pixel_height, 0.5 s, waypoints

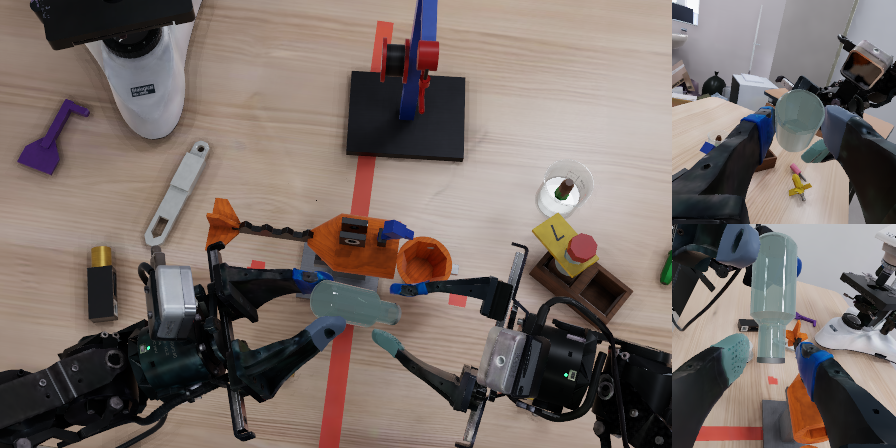R 45 693 153, -95 6 32, 28 -30 91, 34. L -6 655 155, 93 -26 27, 20 -25 -95, 30. Camera 910, 0 95 32, 100 0 0

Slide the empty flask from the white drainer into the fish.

R385312219501500501466 L329303255500500501470
